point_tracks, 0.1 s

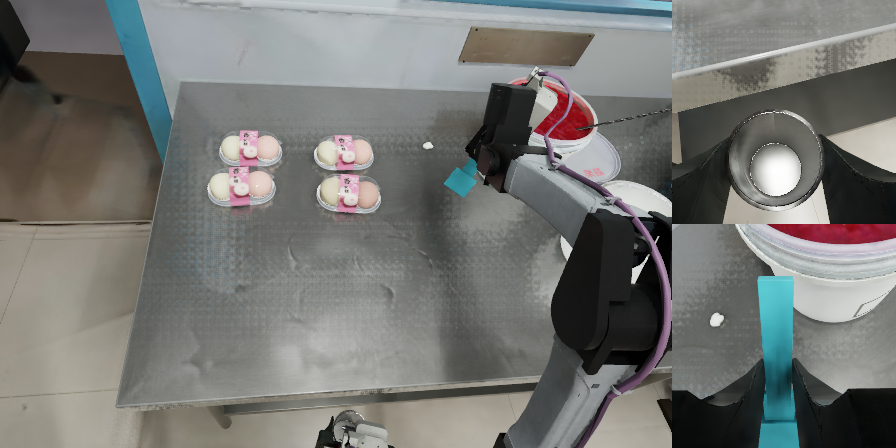R 299 -151 796, 39 -37 84, 80 59 -11, 20. L 24 334 668, 14 -60 79, 98 22 -1, 59. Camera 698, 11 -56 -82
0: (482.8, 161.6, 0.695)
1: (479.6, 141.5, 0.798)
2: (496.5, 152.9, 0.794)
10: (340.5, 510.3, 0.573)
11: (373.7, 431.7, 0.667)
12: (327.0, 421.0, 0.668)

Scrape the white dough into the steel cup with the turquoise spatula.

0: (474.6, 144.1, 0.707)
1: (478.7, 119.3, 0.798)
2: (487.5, 124.5, 0.797)
10: (340.4, 510.3, 0.573)
11: (368.0, 430.4, 0.667)
12: (332.5, 422.3, 0.668)
